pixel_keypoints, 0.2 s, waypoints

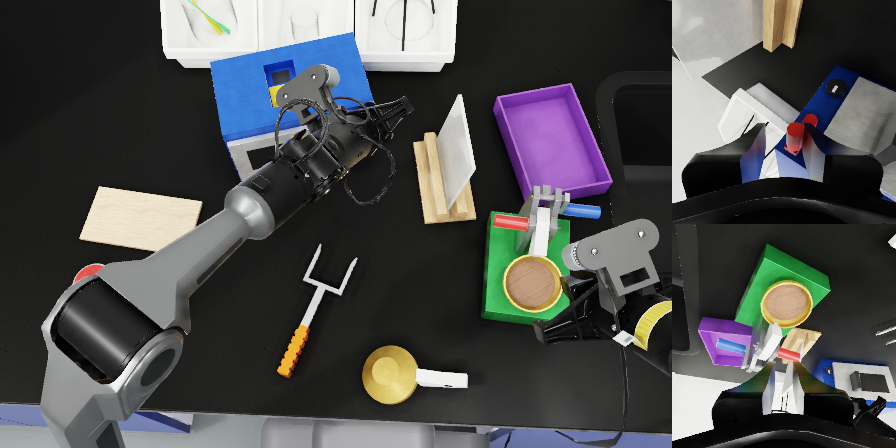R 266 65 675, -13 -20 97, -94 33 -6, 15. L 48 -135 838, 36 -35 86, -78 40 49, 30. Camera 845, -5 -41 -91

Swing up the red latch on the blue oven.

R801639502750574502716591500 L515389489530370491562341487
